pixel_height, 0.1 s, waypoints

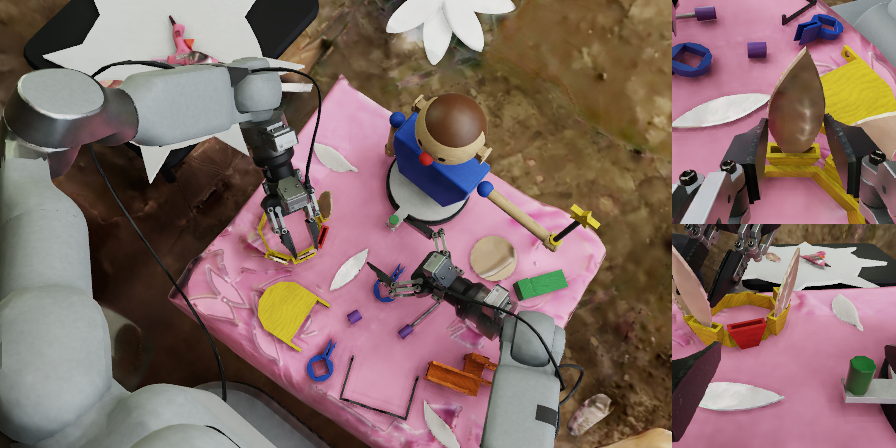R 86 1191 288, -74 26 62, 64 0 77, 100. L -55 1199 274, 26 64 -72, -88 -16 -45, 36. Camera 1275, 0 97 26, 100 0 0

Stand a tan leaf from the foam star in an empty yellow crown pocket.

R385241083 L304250072500499499464
